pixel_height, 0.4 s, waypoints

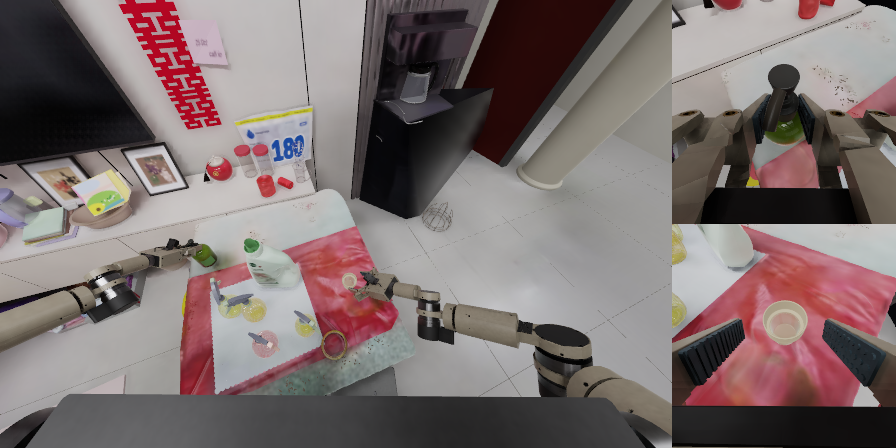R 77 814 336, -57 71 42, 59 0 81, 75. L -562 748 452, 15 71 69, 98 0 -21, 28. Base. Camera 896, 0 80 60, 100 0 0

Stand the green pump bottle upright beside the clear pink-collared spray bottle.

R356281082500500500501 L194246153500500500472 B500500500
